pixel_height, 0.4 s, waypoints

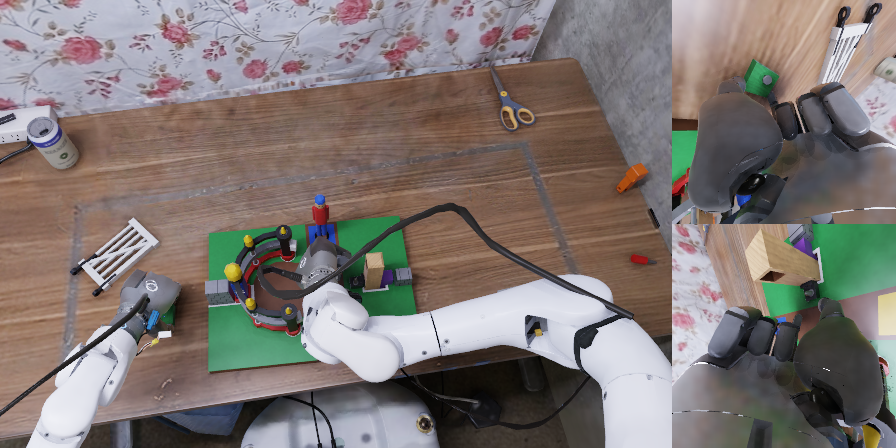R 10 963 367, 63 74 23, 40 -6 -91, 34, tips -69 -143 225, -66 -187 228, -24 -140 128, -9 -151 127, 10 -155 115. L -332 1022 318, -26 97 -2, -9 0 100, 37, tips -69 150 209, -69 198 210, -31 151 116, -11 156 108, 6 158 101. Camera 1037, 0 89 45, 100 0 0

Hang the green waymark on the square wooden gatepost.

R341278090502496501503t501499500i500501500 L166313029499500501463r500500500l500500500
